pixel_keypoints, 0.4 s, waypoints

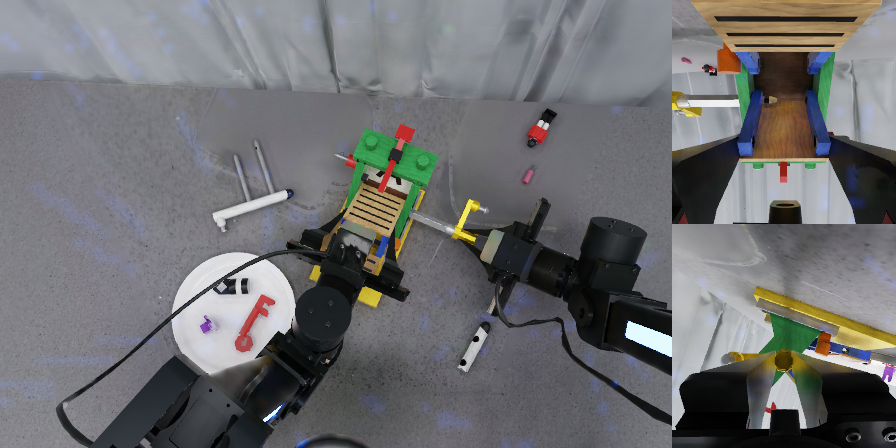R 197 21 712, -72 -35 60, -39 92 7, 14. L 44 4 683, 39 -77 51, -91 -39 12, 70. Camera 768, 0 -31 -95

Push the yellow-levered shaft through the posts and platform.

R707571502631508502626527502 L497612500516494496547515503
